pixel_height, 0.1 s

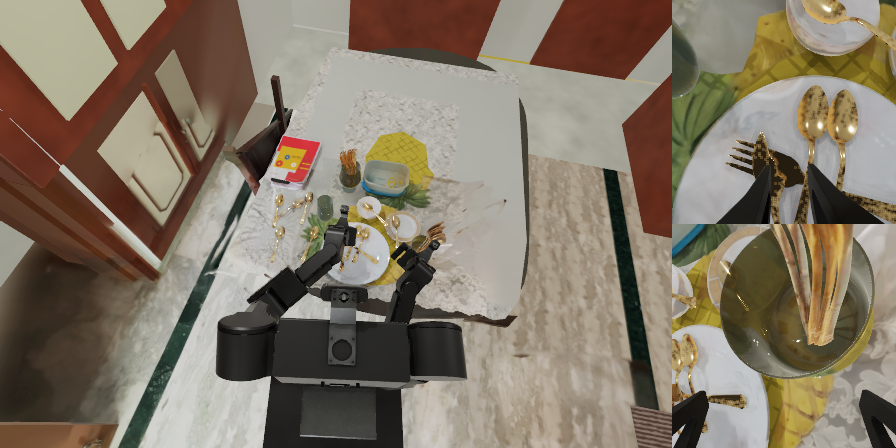R 271 1129 496, 5 80 60, 76 36 -55, 99. L 53 1172 617, 24 83 51, 96 -14 -23, 24. Camera 1248, 1 87 49, 100 -1 0

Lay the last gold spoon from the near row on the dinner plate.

R410259119500500500499 L337234083503500499501
